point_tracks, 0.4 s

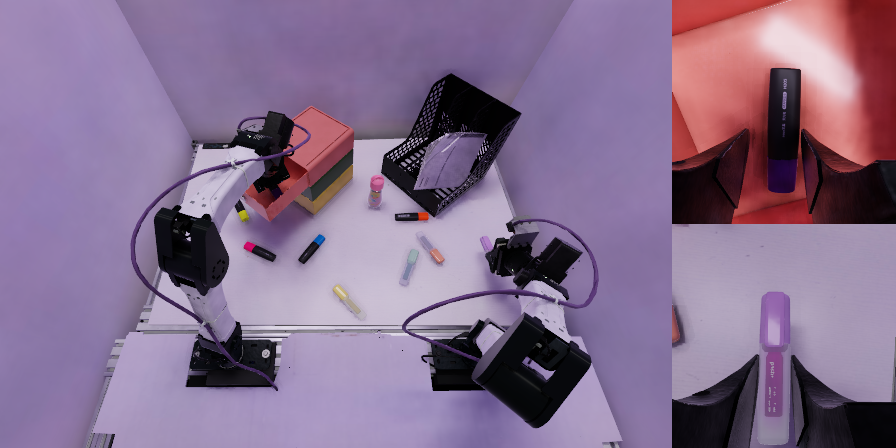R 434 82 848, -9 -44 90, 99 -12 5, 25. L -189 -116 863, -33 -2 95, 83 -47 28, 43. Camera 854, -2 -52 -85
0: (520.6, 279.7, 0.741)
1: (485.3, 254.7, 0.847)
2: (501.1, 252.7, 0.849)
10: (274.5, 177.5, 0.750)
11: (278.6, 178.0, 0.872)
12: (258.6, 187.8, 0.854)

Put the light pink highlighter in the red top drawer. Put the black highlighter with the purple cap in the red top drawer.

0: (520.6, 279.7, 0.741)
1: (489.7, 254.1, 0.848)
2: (496.7, 253.2, 0.849)
10: (274.2, 176.9, 0.747)
11: (277.8, 176.9, 0.869)
12: (257.9, 186.9, 0.851)
